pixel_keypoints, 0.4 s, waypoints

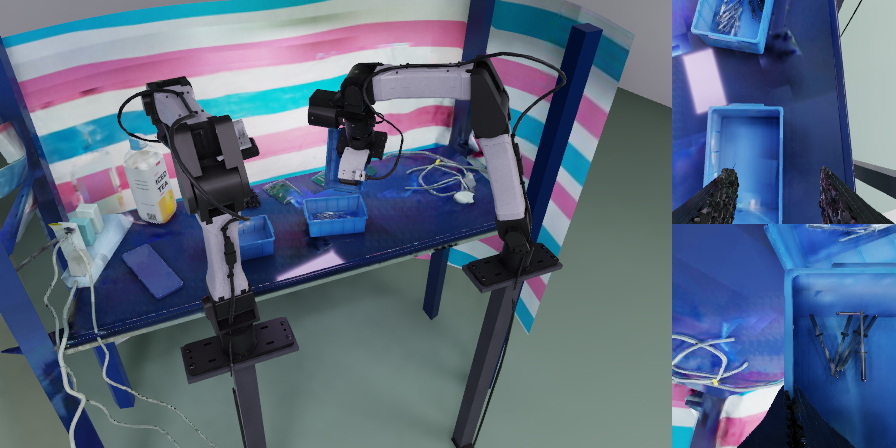R 66 -139 1257, 13 43 89, -96 -17 22, 2. L -198 -70 1109, 52 53 67, 32 60 -73, 43. Camera 842, 1 -78 -63

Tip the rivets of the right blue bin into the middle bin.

R521365506529407508523406507 L362394500406463498400435502
